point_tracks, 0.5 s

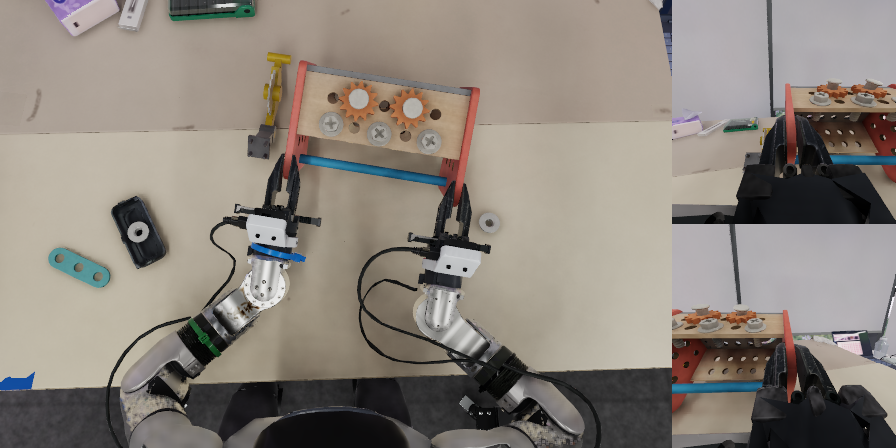R 163 -45 728, 16 -99 -1, 99 17 -3, 10. L -65 -82 734, 17 -99 -2, 99 17 -4, 11. Camera 847, 1 -26 -97
0: (443.1, 278.9, 0.730)
1: (446.9, 188.2, 0.729)
2: (469.6, 191.9, 0.728)
10: (272.9, 250.8, 0.736)
11: (298.6, 164.5, 0.733)
12: (276.3, 160.8, 0.735)

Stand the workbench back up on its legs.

0: (441.0, 287.9, 0.734)
1: (447.9, 198.6, 0.737)
2: (462.7, 201.0, 0.736)
10: (272.4, 259.6, 0.742)
11: (294.4, 173.6, 0.743)
12: (279.9, 171.2, 0.744)
